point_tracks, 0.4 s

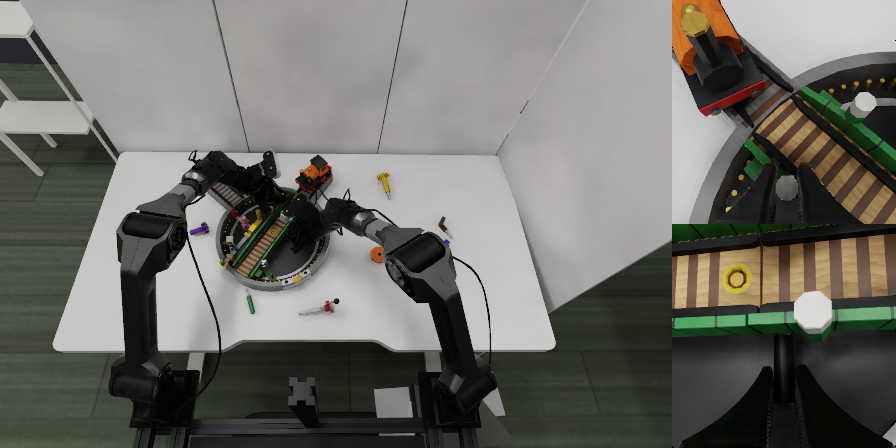R -102 38 1032, -54 30 79, 51 -63 59, 11. L -147 -75 1047, 61 25 75, 25 84 -48, 11. Camera 939, 3 -51 -86
0: (320.4, 224.4, 0.937)
1: (294.3, 242.0, 1.023)
2: (300.9, 234.3, 1.041)
10: (246.8, 181.4, 0.957)
11: (282.6, 200.9, 1.040)
12: (280.6, 191.7, 1.054)

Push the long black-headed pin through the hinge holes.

0: (320.0, 224.3, 0.938)
1: (295.1, 240.3, 1.026)
2: (299.4, 235.4, 1.038)
10: (246.7, 181.5, 0.957)
11: (282.9, 203.0, 1.037)
12: (280.0, 189.9, 1.058)
